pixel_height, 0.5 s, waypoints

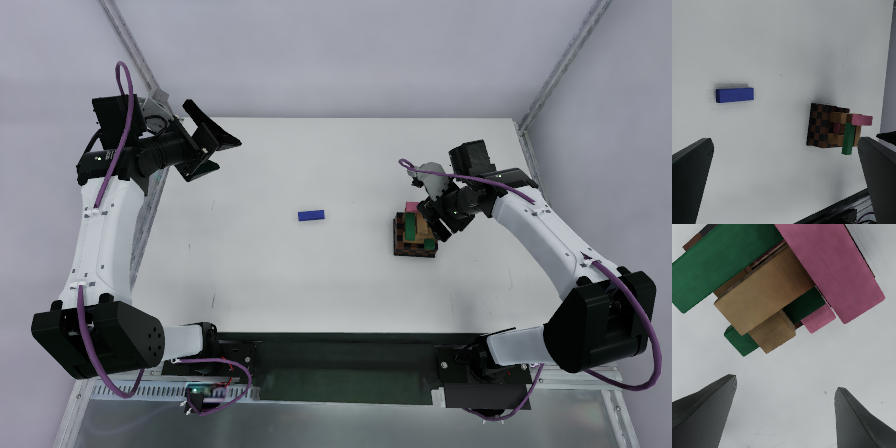R 249 716 390, -21 92 33, 70 -9 71, 63. L -240 553 475, 44 51 74, 69 -72 9, 92. Camera 852, -1 88 48, 100 1 0

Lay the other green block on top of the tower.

R441235143533571521501 L222152299500500500500
